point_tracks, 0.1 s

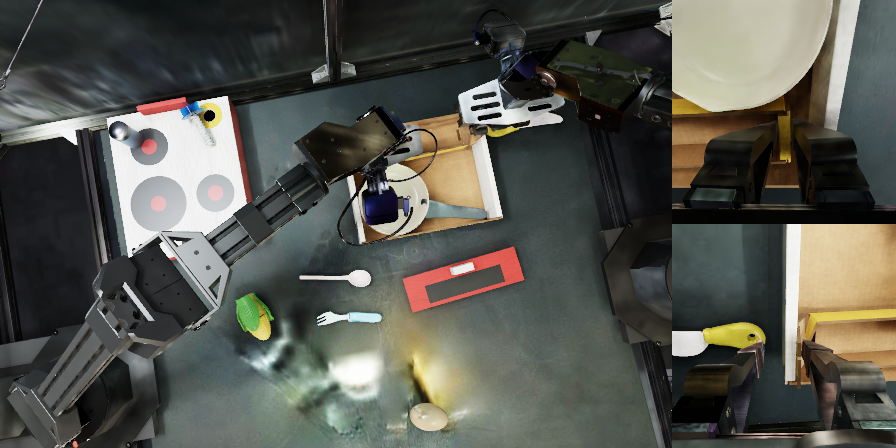R 239 -158 738, -7 9 99, -98 18 -9, 29. L 44 -115 757, -2 1 100, -98 19 -2, 7. Camera 767, 0 -7 -100
0: (517.4, 100.4, 0.618)
1: (497.0, 124.3, 0.740)
2: (468.6, 129.2, 0.736)
10: (369.1, 141.5, 0.637)
11: (354.3, 156.5, 0.757)
12: (370.2, 153.5, 0.757)

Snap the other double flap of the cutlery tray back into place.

0: (510.0, 101.2, 0.618)
1: (490.7, 125.3, 0.739)
2: (462.8, 130.1, 0.735)
10: (369.1, 141.4, 0.637)
11: (356.4, 156.1, 0.757)
12: (368.2, 153.9, 0.757)
